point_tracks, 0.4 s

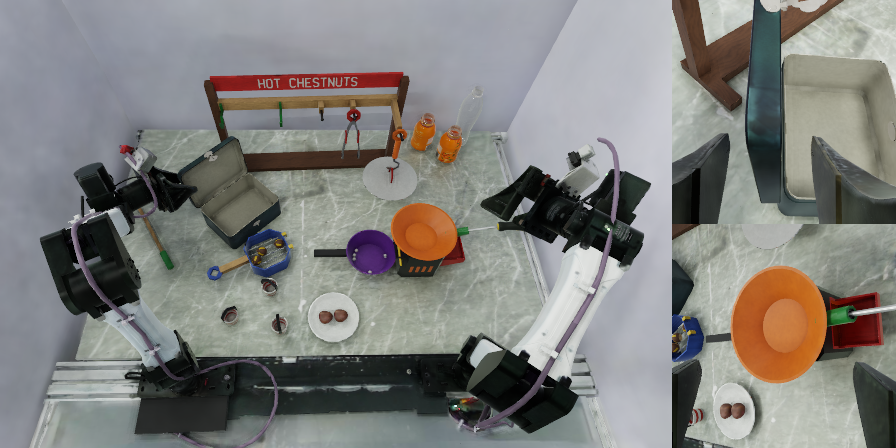R 327 -26 784, -31 -40 86, 83 32 45, 88. L -364 -99 981, 70 -52 49, 71 55 -43, 47. Camera 953, 3 -52 -85
0: (553.6, 237.0, 0.680)
1: (486.9, 200.9, 0.759)
2: (522.9, 219.4, 0.808)
10: (138.8, 207.7, 0.922)
11: (193.2, 190.1, 0.966)
12: (177.8, 175.9, 0.995)

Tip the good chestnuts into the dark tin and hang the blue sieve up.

0: (553.6, 237.0, 0.680)
1: (486.7, 200.8, 0.759)
2: (523.1, 219.5, 0.808)
10: (122.7, 217.7, 0.900)
11: (179.3, 198.4, 0.946)
12: (161.3, 184.1, 0.980)
